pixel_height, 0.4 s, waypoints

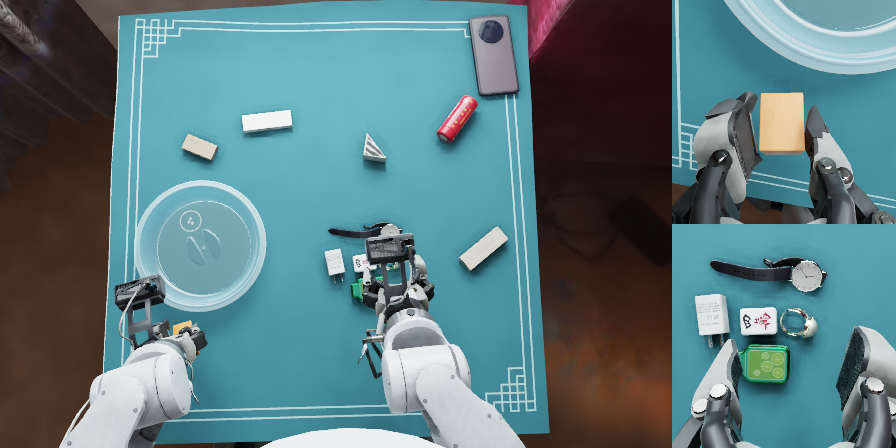R 94 905 62, -9 78 62, 99 1 13, 75. L -249 922 -45, -8 97 24, 96 1 28, 32. Camera 992, 0 99 15, 100 0 0

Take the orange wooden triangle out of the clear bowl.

R391269087500500500501 L189348044501499500468
